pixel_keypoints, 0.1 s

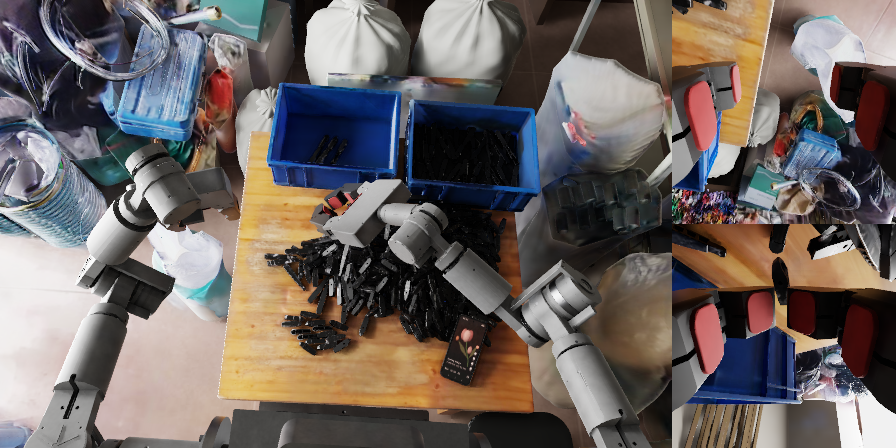R -32 -44 1389, -49 -7 87, -65 69 -32, 3. L -306 -16 1215, -6 18 98, -98 16 -9, 106. Camera 1291, 0 -41 -91

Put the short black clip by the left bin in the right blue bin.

R516475473494470474491475476 L362473499346494500397482499
